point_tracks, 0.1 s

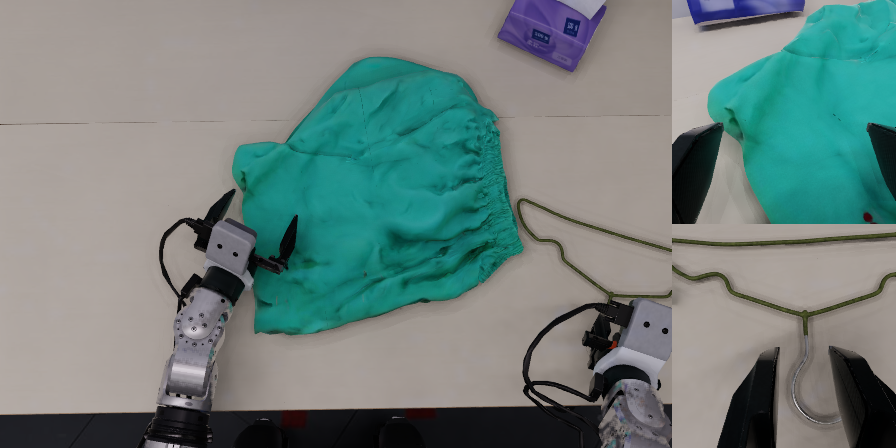R 335 120 798, 25 -45 86, 94 33 -10, 28. L -95 -19 852, 38 -80 46, 92 40 -6, 83. Camera 856, 0 -30 -95
0: (627.0, 390.7, 0.695)
1: (594.9, 317.3, 0.800)
2: (634.5, 331.1, 0.795)
10: (219.2, 288.9, 0.797)
11: (298.6, 225.5, 0.849)
12: (225.7, 193.8, 0.855)

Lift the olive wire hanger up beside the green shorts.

0: (626.5, 385.4, 0.703)
1: (595.4, 313.5, 0.808)
2: (634.6, 327.3, 0.803)
